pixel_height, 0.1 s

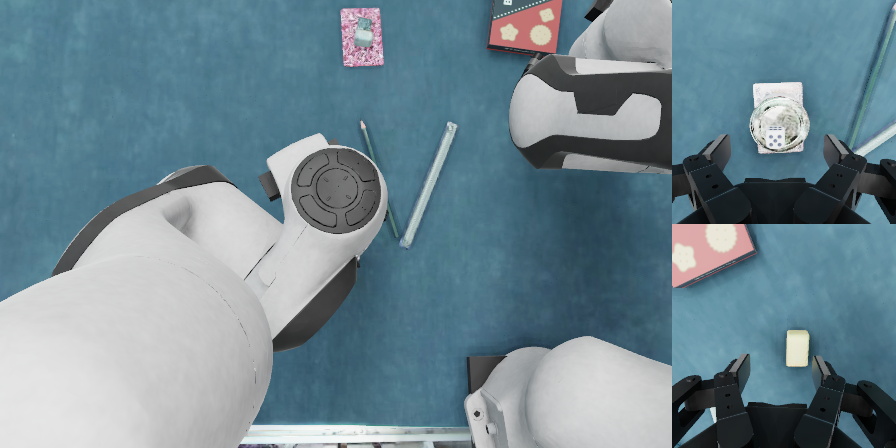R 311 798 259, 0 100 0, 85 0 -52, 56. L 20 804 91, 1 100 -1, 89 0 46, 82. Camera 869, 4 99 14, 100 -4 0

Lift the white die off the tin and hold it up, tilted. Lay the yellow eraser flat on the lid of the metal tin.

R562122067500498499499 L329241065500500500499
